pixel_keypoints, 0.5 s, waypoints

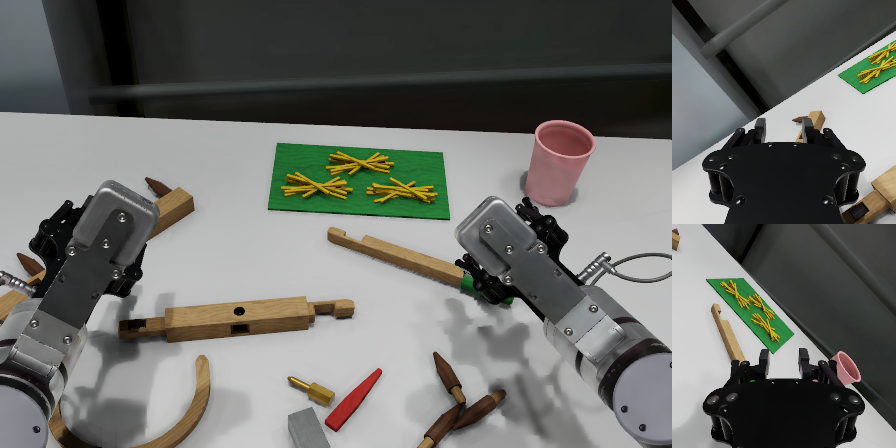R 142 6 665, -31 -48 82, 71 -69 -13, 29. L -202 -1 638, 5 -57 82, 82 50 29, 35. Camera 577, 5 -71 -71

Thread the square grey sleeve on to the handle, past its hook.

R727578500641541515652474508 L239655449303575476268509473
